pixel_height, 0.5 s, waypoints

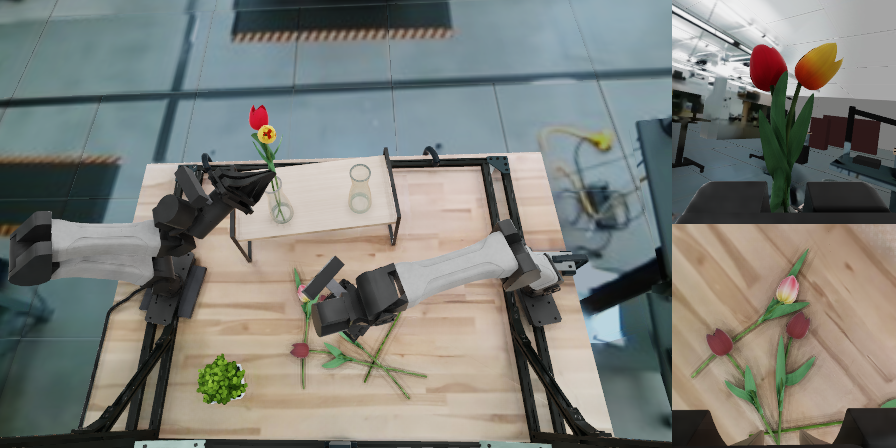R -5 871 177, -32 93 20, 64 5 77, 30. L -176 721 463, 75 -36 55, 54 -14 -83, 2. Camera 1035, -5 90 43, 100 5 0

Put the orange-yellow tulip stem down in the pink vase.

R362342084489505480499 L264173326501498494527
